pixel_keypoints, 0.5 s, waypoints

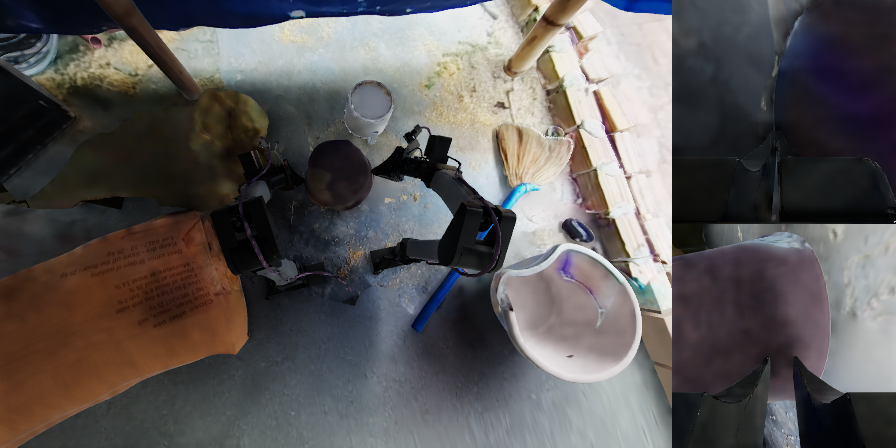R 140 -185 744, -76 -35 55, 56 10 83, 19. L -127 -165 791, 57 -45 69, 78 4 -63, 0. Camera 784, 6 -14 -99

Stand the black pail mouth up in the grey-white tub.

R569430483532417474538424488 L444451497471435496467436496
